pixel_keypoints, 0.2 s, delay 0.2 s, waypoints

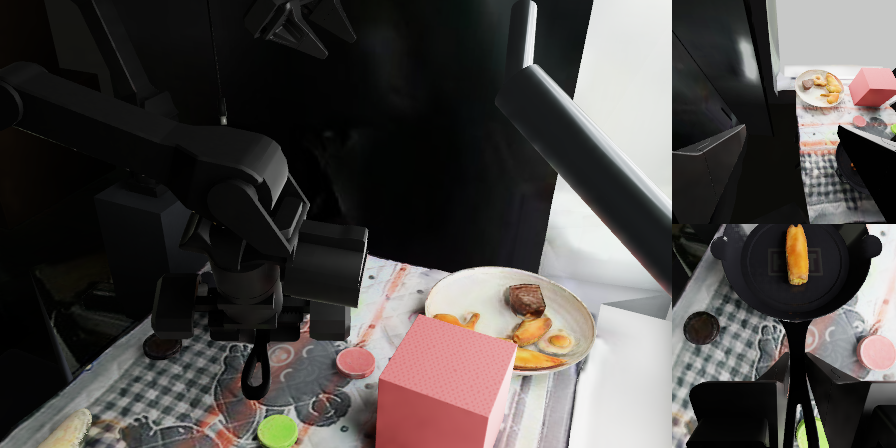R -81 120 656, -2 55 84, 100 1 2, 12. L -3 -238 805, 69 72 5, -41 46 -79, 86. Camera 495, 0 -86 -51

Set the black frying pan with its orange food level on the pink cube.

R387521448414613457431620445
